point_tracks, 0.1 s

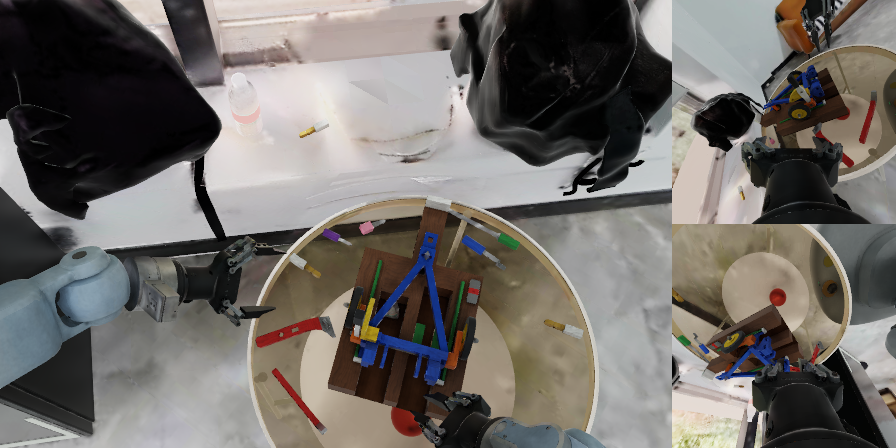R 126 268 992, -42 -2 91, -69 66 -30, 29. L -89 90 1073, 80 2 60, -21 95 24, 94. Camera 1232, 0 -40 -92
0: (470.7, 430.4, 0.883)
1: (432.4, 393.8, 0.999)
2: (410.9, 418.5, 0.985)
10: (211.4, 282.7, 1.000)
11: (273.2, 313.4, 1.086)
12: (286.7, 246.9, 1.060)

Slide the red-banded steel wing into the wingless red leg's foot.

0: (440.8, 434.8, 0.894)
1: (407.2, 398.3, 1.010)
2: (385.7, 421.8, 0.996)
10: (211.2, 282.9, 1.001)
11: (273.2, 313.3, 1.086)
12: (286.5, 247.1, 1.060)
